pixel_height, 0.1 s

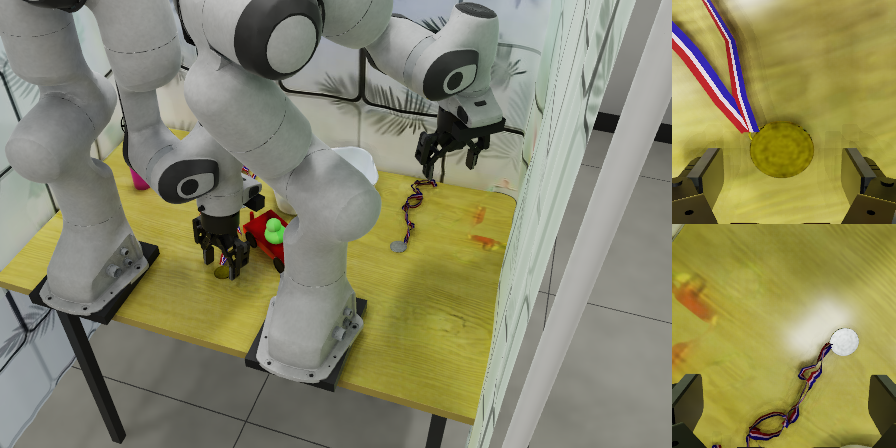R 228 809 1020, -1 100 0, -93 -1 -37, 85. L -225 1001 941, -8 99 -11, 79 -1 -61, 62. Camera 1025, 1 68 73, 100 -1 0

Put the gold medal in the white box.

R449170216500500500501 L222266021500501501499
